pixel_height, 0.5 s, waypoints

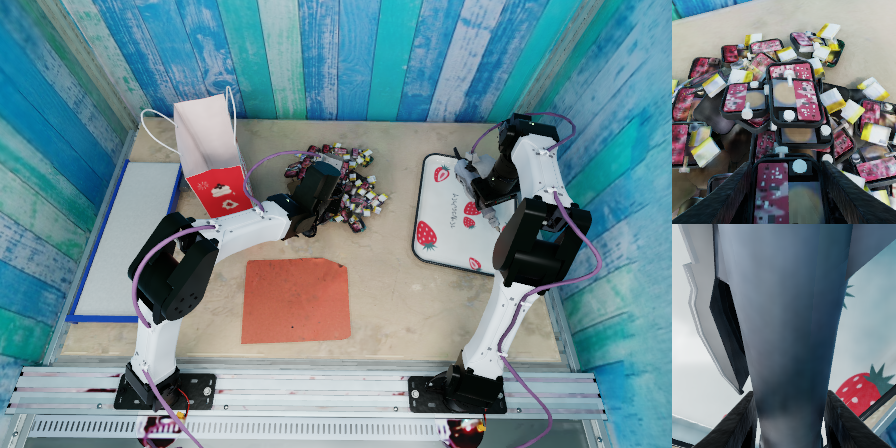R 383 755 465, 4 100 0, 94 -4 34, 32. L -5 751 517, 24 59 77, 94 4 -33, 37. Camera 839, 1 88 47, 100 -2 0

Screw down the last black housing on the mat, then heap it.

R482213070485500500468 L331176105508498494498
